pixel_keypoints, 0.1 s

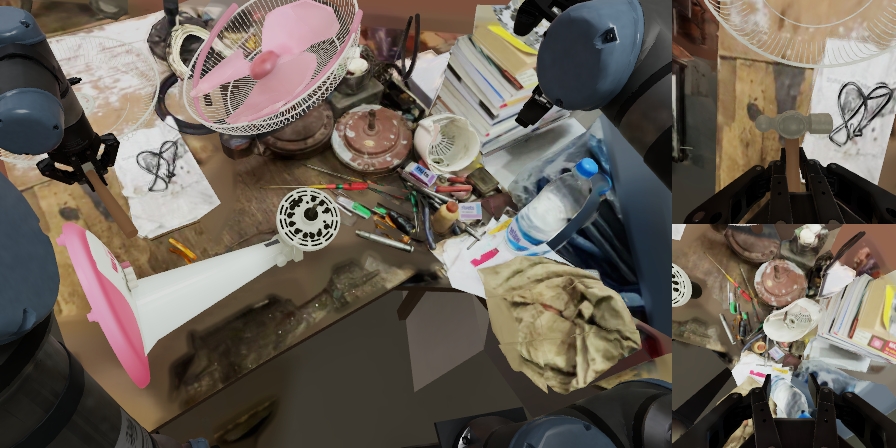R 300 -176 613, -4 28 96, 65 -73 24, 53. L -459 -81 769, -12 54 83, 75 -50 43, 20. Camera 746, 7 -51 -86

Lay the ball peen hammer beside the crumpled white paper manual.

R747246492685349495709306493 L220404553252460540241466553
